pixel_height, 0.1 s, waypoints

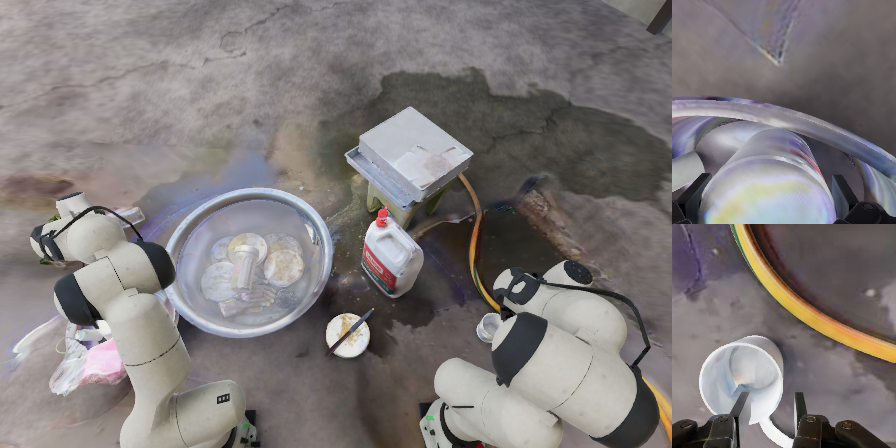R 542 1163 396, -5 100 0, 100 5 -8, 36. L -722 1182 504, 12 89 -44, 79 19 59, 88. Camera 1282, 0 84 55, 100 0 0

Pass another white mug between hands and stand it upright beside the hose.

R512321120500500501501 L118292100499499499455
